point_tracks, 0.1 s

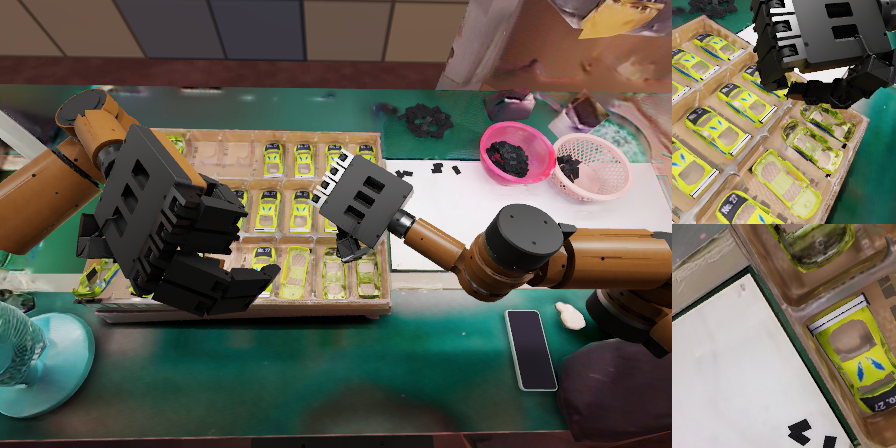R 9 -10 687, 4 29 96, 30 91 -29, 4, tips -96 -84 138, -82 -92 135, -49 -95 128, -37 -90 43, -19 -109 34. L -137 61 429, 47 35 81, 86 3 -51, 67, tips -95 70 152, -115 139 154, -91 159 152, -37 90 43, -19 109 34. Camera 776, 3 -41 -91
0: (338.3, 198.9, 0.572)
1: (338.7, 214.2, 0.690)
2: (342.1, 224.2, 0.683)
3: (-0.096, -0.084, 0.138)
4: (-0.082, -0.092, 0.135)
5: (-0.049, -0.095, 0.128)
6: (-0.037, -0.090, 0.043)
7: (-0.019, -0.109, 0.034)
10: (149.4, 242.7, 0.331)
11: (257.6, 273.0, 0.407)
12: (212.2, 266.4, 0.451)
13: (-0.095, 0.070, 0.152)
14: (-0.115, 0.139, 0.154)
15: (-0.091, 0.159, 0.152)
16: (-0.037, 0.090, 0.043)
17: (-0.019, 0.109, 0.034)

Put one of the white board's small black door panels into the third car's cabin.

0: (307.0, 216.2, 0.568)
1: (313.2, 230.0, 0.685)
2: (316.5, 239.9, 0.678)
3: (-0.097, -0.085, 0.137)
4: (-0.082, -0.093, 0.135)
7: (-0.019, -0.109, 0.035)
10: (149.4, 242.7, 0.331)
11: (257.3, 273.0, 0.407)
12: (212.3, 266.4, 0.451)
13: (-0.095, 0.071, 0.152)
14: (-0.115, 0.140, 0.154)
16: (-0.037, 0.091, 0.043)
